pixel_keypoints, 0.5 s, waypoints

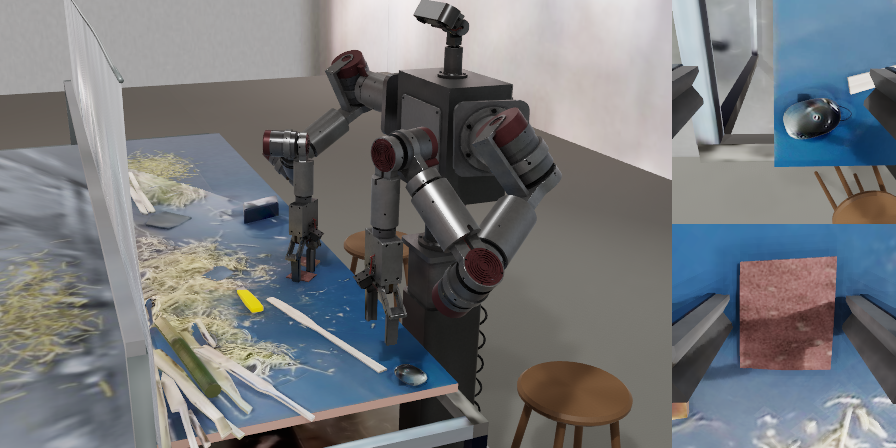R -85 132 2071, -1 94 33, -46 29 -84, 62. L 84 205 1486, -1 93 37, -34 -35 88, 82. Camera 841, 0 -94 -34

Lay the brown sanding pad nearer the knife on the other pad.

R468511500474568498461582501 L546576500534644500555682500
